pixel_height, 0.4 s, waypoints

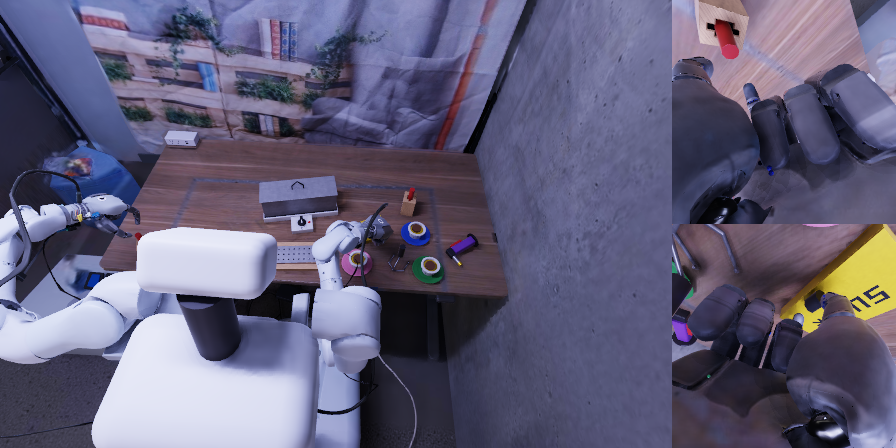R 135 1049 747, 0 98 18, -95 6 -31, 31, tips -51 -143 240, -46 -181 239, -19 -135 144, 4 -133 147, 21 -137 140. L -682 931 686, -8 100 5, 17 -3 98, 39, tips -83 142 217, -83 191 217, -35 142 114, -14 142 109, 7 145 107. Camera 1100, 0 80 60, 100 0 0

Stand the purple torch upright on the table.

R400220145505522502516t497507501i497492502 L132229169500500500501t500500500i500499500m500500500r500500500
